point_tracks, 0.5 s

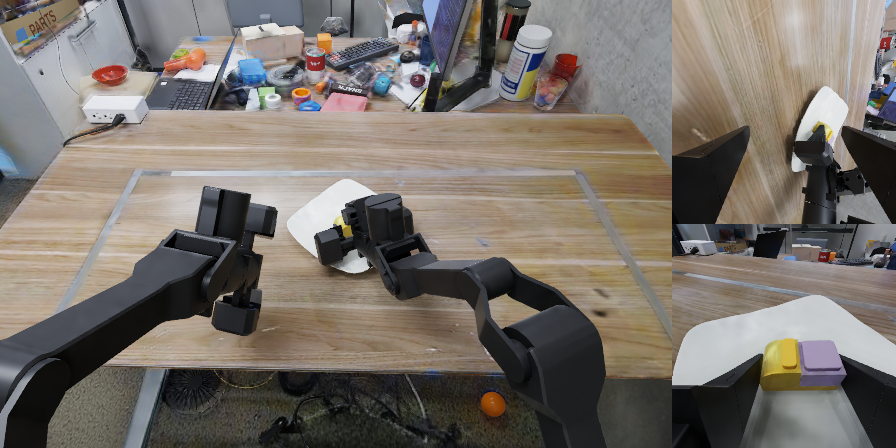R 30 0 824, -34 -32 88, 92 -29 25, 59. L -119 65 667, 16 3 99, 18 -98 0, 84. Camera 635, 0 -68 -74
0: (377.0, 246.4, 0.718)
1: (332.6, 229.7, 0.814)
2: (369.1, 218.3, 0.834)
10: (231.3, 270.1, 0.549)
11: (268.0, 232.6, 0.667)
12: (256.2, 296.1, 0.667)

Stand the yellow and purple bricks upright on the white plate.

0: (378.8, 247.1, 0.715)
1: (329.9, 231.1, 0.808)
2: (374.4, 217.2, 0.832)
10: (231.4, 270.0, 0.549)
11: (268.2, 232.0, 0.667)
12: (256.2, 296.6, 0.667)
